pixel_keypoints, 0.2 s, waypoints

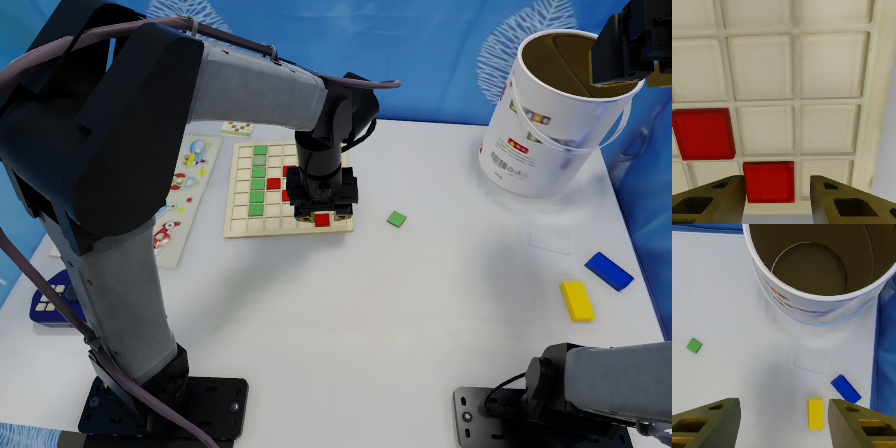R 293 -148 398, 2 13 99, 100 3 -2, 44. L -20 -15 650, 1 49 87, 100 -4 1, 30. Camera 554, -1 -55 -83

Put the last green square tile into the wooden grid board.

R888152500758276500828278500 L487383433511454447477455453
